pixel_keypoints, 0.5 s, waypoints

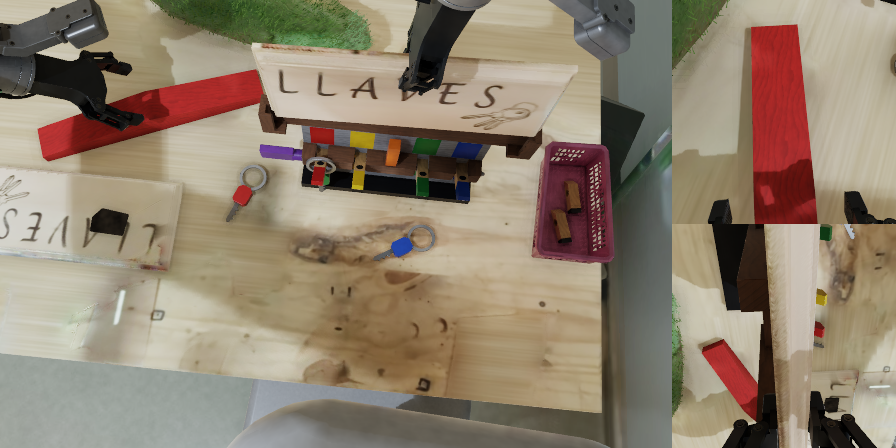R 70 -144 577, -17 25 95, -11 96 -27, 17. L -281 -177 836, 62 2 78, 30 92 -26, 72. Camera 841, 0 -27 -96

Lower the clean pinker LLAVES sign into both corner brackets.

R616183542571275529569302537 L207278500302352499288261501
